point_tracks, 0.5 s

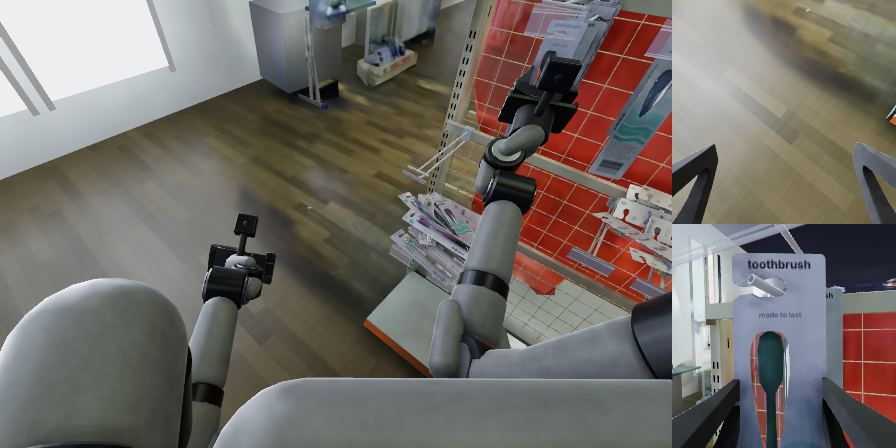R 363 -259 573, 38 -88 27, 91 31 -28, 46. L -209 81 772, -11 -8 99, 98 17 12, 89. Base. Camera 1305, 0 -69 -72
0: (530.2, 130.3, 0.541)
1: (525.8, 70.6, 0.582)
2: (567.2, 77.7, 0.564)
10: (236.7, 270.2, 0.653)
11: (269.9, 262.6, 0.779)
12: (222.4, 255.2, 0.765)
base: (0.000, 0.000, 0.000)

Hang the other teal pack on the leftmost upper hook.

0: (530.8, 131.5, 0.552)
1: (529.4, 73.2, 0.592)
2: (567.4, 80.0, 0.574)
